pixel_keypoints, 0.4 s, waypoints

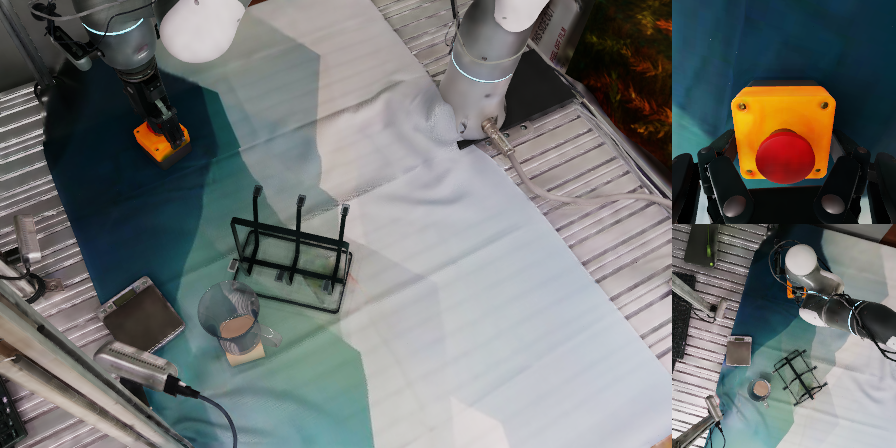R -342 -177 1158, -3 46 89, -71 -63 30, 77. Camera 998, 3 -47 -88

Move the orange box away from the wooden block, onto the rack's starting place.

R311307498344392495308342499
